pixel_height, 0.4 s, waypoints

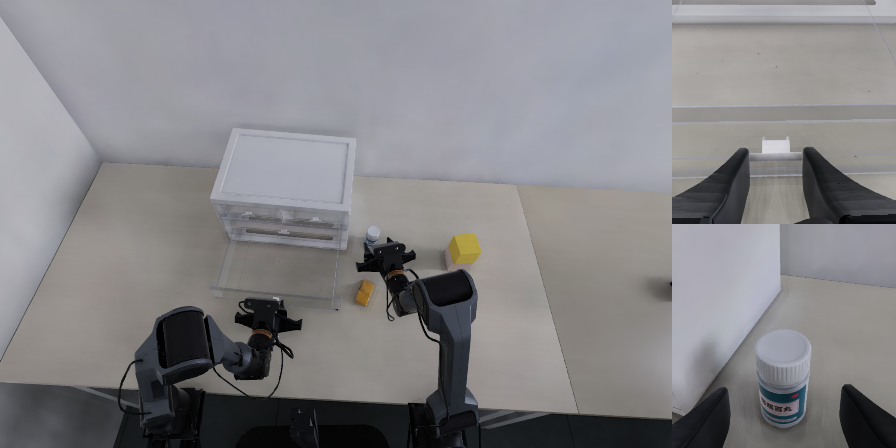R 142 957 538, -23 35 91, 97 0 25, 61. L -135 977 366, 8 56 82, 99 1 -10, 29. Camera 1016, 2 84 53, 100 -3 0

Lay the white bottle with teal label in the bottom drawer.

R372237034499500500501 L275305039500500500489
